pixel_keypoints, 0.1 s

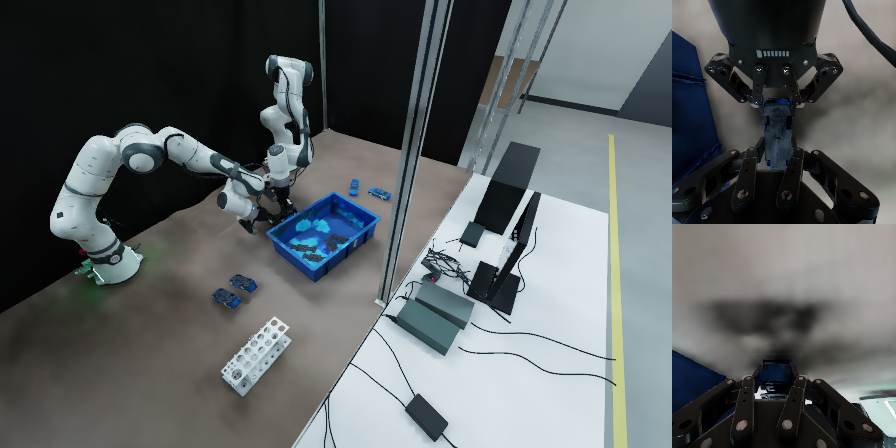R -298 -18 1514, 52 23 82, -65 -52 56, 49. L -260 -68 1514, 0 72 70, -65 -53 54, 44. Camera 1020, 0 -75 -67

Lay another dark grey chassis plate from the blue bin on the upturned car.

R426486500444497507441493493 L447455501448481494450484508
